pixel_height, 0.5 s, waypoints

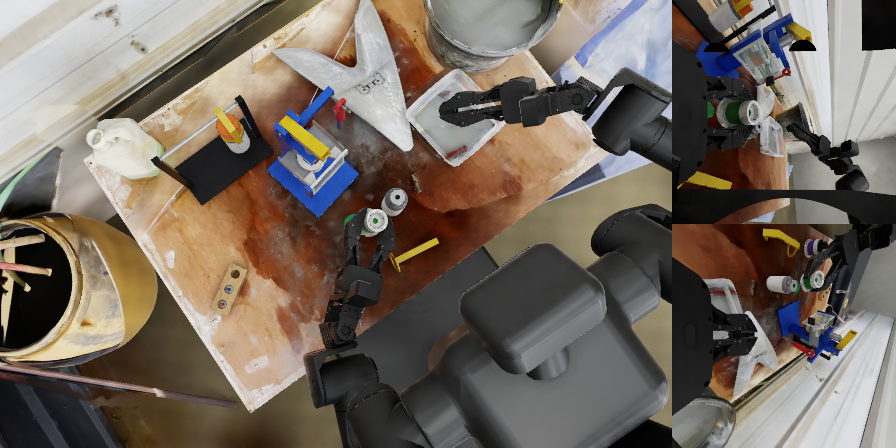R 228 1048 365, -82 57 4, -23 -39 89, 9. L 78 1079 150, 24 21 95, 91 29 -30, 46. Camera 1210, 0 99 12, 100 0 0

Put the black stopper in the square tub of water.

R455094109511503483491 L374217130500500500455
